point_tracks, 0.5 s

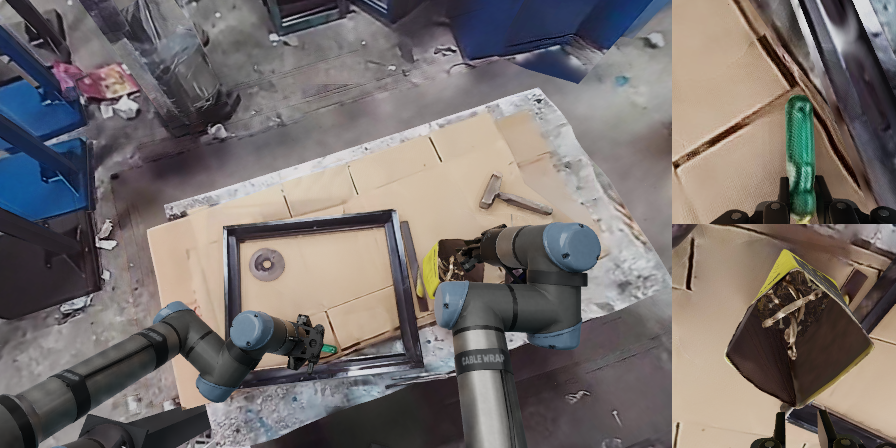R 294 55 887, -21 7 98, -78 59 -21, 26. L -67 320 1032, 33 37 87, -19 93 -32, 20. Camera 1098, 0 -32 -95
0: (497.9, 247.7, 0.770)
1: (472.5, 242.2, 0.891)
2: (458.3, 254.3, 0.882)
10: (291.2, 339.8, 0.928)
11: (309.2, 352.9, 1.025)
12: (312.4, 337.2, 1.038)

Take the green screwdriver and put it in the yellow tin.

0: (497.9, 247.7, 0.770)
1: (472.5, 242.2, 0.891)
2: (458.4, 254.3, 0.882)
10: (277.4, 324.8, 0.880)
11: (300.5, 339.7, 0.974)
12: (303.6, 332.0, 0.980)
